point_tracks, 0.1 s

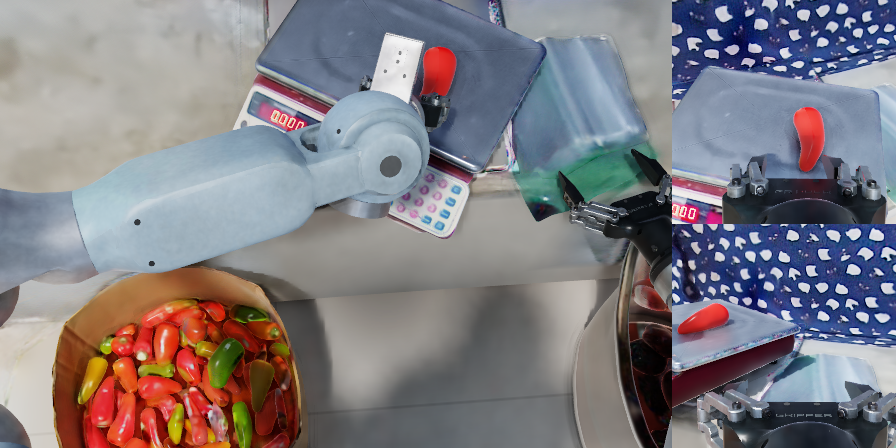R 337 -83 929, -30 -72 62, 95 -29 13, 104. L 91 -166 889, 20 -33 92, 96 27 -11, 61. Camera 1381, 0 -39 -92
0: (647.8, 227.0, 0.855)
1: (551.7, 173.5, 0.921)
2: (637.2, 147.2, 0.937)
10: (397.3, 108.9, 0.778)
11: (440.7, 99.4, 0.885)
12: (377.6, 82.9, 0.893)

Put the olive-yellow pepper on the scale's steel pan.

10: (381.4, 137.2, 0.772)
11: (426.8, 123.9, 0.879)
12: (362.5, 107.8, 0.888)
